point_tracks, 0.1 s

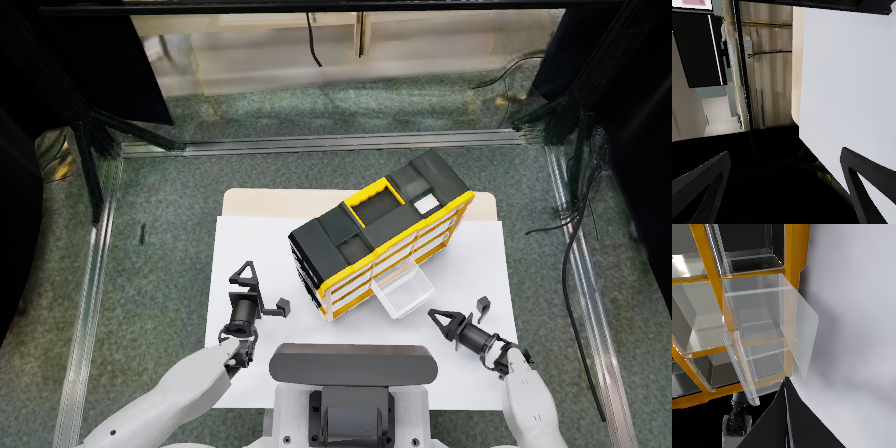R 242 222 1225, -75 -44 49, 16 60 78, 0. L -207 129 1212, 5 -72 69, 0 69 72, 89. Camera 1280, -1 -40 -91
0: (476.4, 340.0, 1.166)
1: (433.2, 311.5, 1.217)
2: (433.3, 315.2, 1.233)
10: (243.1, 318.0, 1.129)
11: (254.5, 289.7, 1.251)
12: (249.1, 262.3, 1.172)

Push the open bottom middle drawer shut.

0: (475.7, 339.1, 1.165)
1: (432.4, 310.7, 1.216)
2: (432.4, 314.5, 1.232)
